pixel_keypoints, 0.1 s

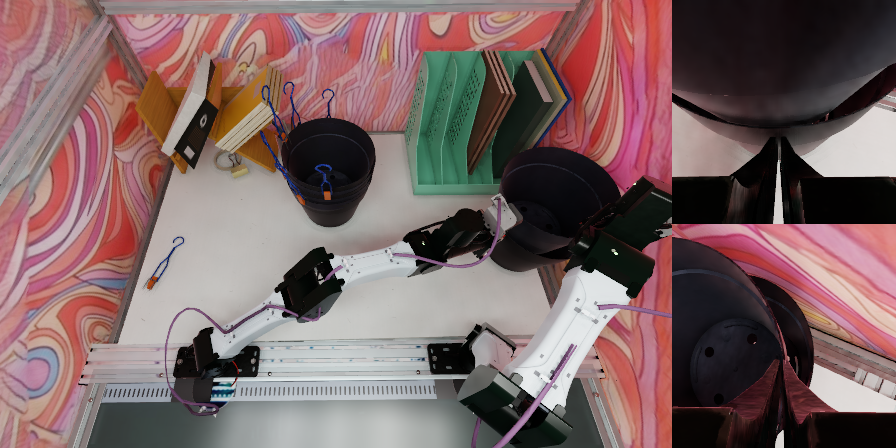R 529 7 624, 77 -19 61, 43 87 -26, 2. L 396 27 787, 92 -23 31, 36 81 -47, 2. Camera 849, -1 -50 -86

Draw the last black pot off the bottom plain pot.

R772514429789481427795492429 L622534501663520503660512499
